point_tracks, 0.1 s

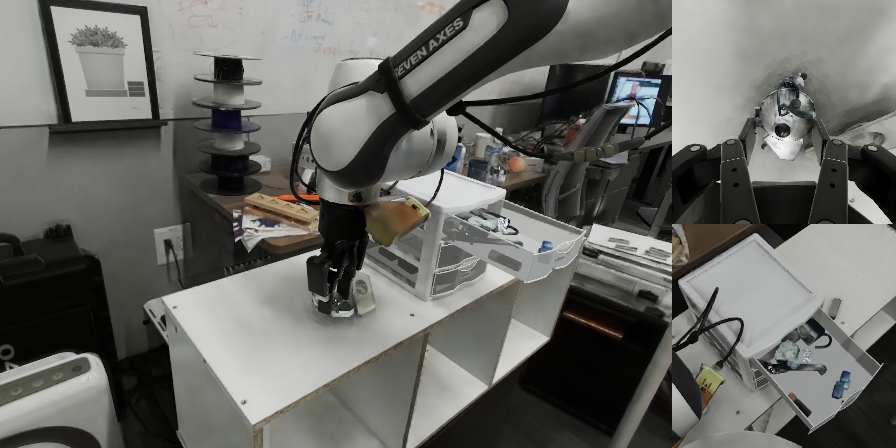R -2 117 635, -10 92 37, 52 -27 81, 51. Camera 393, 7 -91 -40
0: (343.0, 228.3, 0.591)
1: (321.9, 309.9, 0.607)
2: (345.8, 290.7, 0.664)

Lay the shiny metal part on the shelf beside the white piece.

0: (338.1, 232.8, 0.597)
1: (325.1, 307.7, 0.629)
2: (335.7, 299.4, 0.653)
